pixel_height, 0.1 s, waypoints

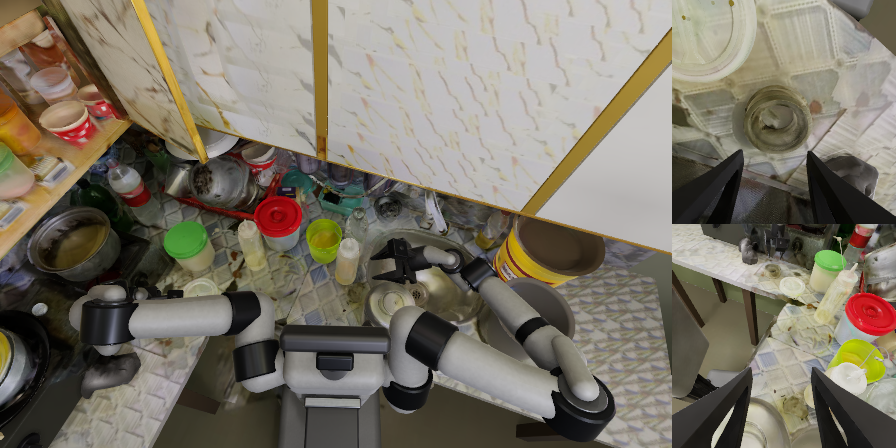R 118 808 383, -86 50 1, -5 -11 99, 48. L -527 1065 337, 1 100 -7, 21 -7 -98, 50. Camera 1167, 2 84 54, 100 -2 0

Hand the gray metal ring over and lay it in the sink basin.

R372269351503504506499 L155321086504494501499
